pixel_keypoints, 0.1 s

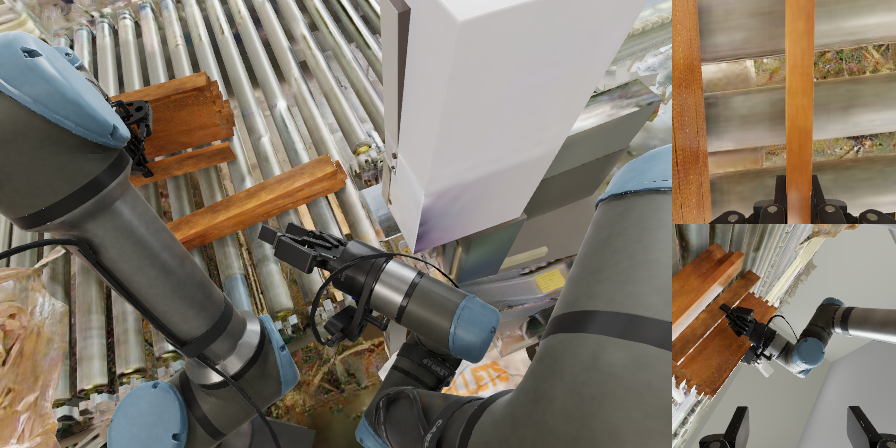R -87 10 587, -86 -38 35, -39 5 -92, 70. L -460 -131 957, 13 49 86, 24 82 -51, 16. Camera 743, -13 -49 -86

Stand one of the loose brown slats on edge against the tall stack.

R511560500458507503424513496 L284371503314425507314417498
